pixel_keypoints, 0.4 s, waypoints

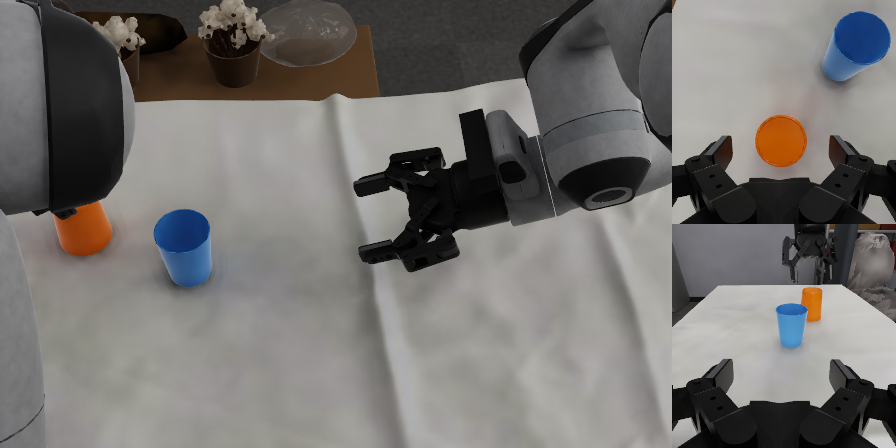R 30 -4 1073, -95 23 22, -5 -78 62, 85. L -312 -49 1112, 36 48 80, 29 76 -59, 85. Camera 946, 0 -62 -79

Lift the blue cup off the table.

R633456500 L235398468315542457314427464
